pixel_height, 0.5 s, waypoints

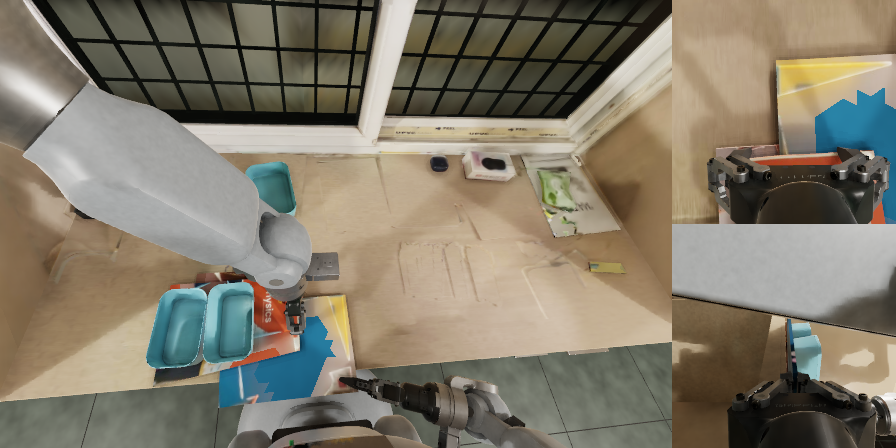R 65 647 -24, -98 0 21, 0 -100 0, 5. L -31 646 127, 9 99 -6, 6 -7 -100, 102. Camera 654, 7 88 47, 100 -8 0

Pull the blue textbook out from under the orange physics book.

R391377007500507499495 L300306006500500500500
